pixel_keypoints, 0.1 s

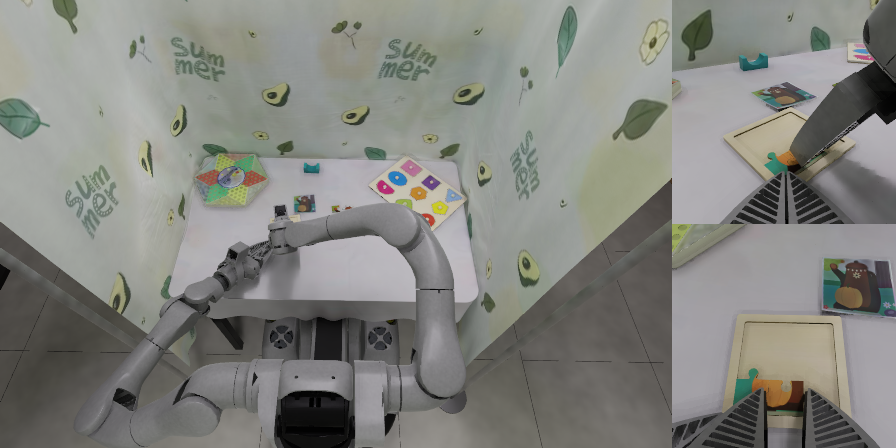R -171 41 1352, -10 3 100, 98 -16 10, 30. L -223 68 1341, 48 -42 77, 85 43 -29, 0. Camera 1177, -1 -55 -84

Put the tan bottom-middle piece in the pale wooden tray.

R450517498445518498456516497 L413555500
